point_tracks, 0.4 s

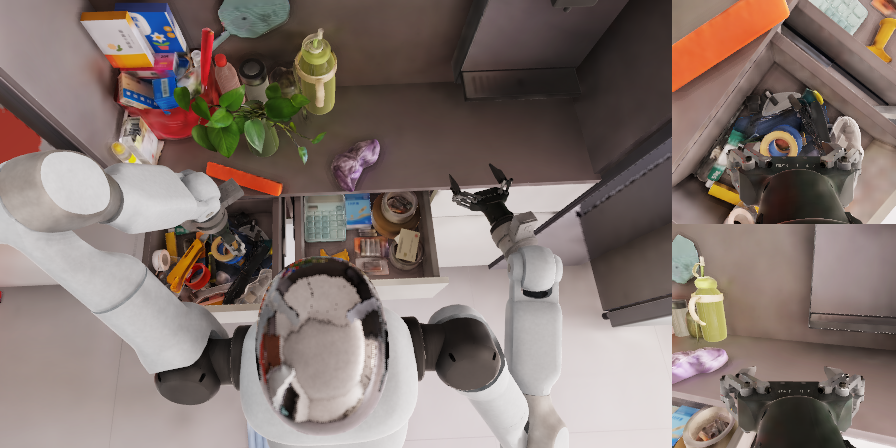R 326 -135 1043, -26 -78 57, 96 -26 9, 102. L -271 44 1117, 3 33 94, 64 72 -27, 95. Camera 1036, 0 -34 -94
0: (492.4, 205.9, 0.974)
1: (445.9, 175.1, 1.037)
2: (492.3, 162.7, 1.048)
10: (219.3, 226.1, 1.003)
11: (245.6, 257.1, 1.101)
12: (220.1, 225.2, 1.132)

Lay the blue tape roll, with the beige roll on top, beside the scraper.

10: (216.6, 225.6, 1.011)
11: (243.4, 256.1, 1.110)
12: (215.4, 225.7, 1.139)
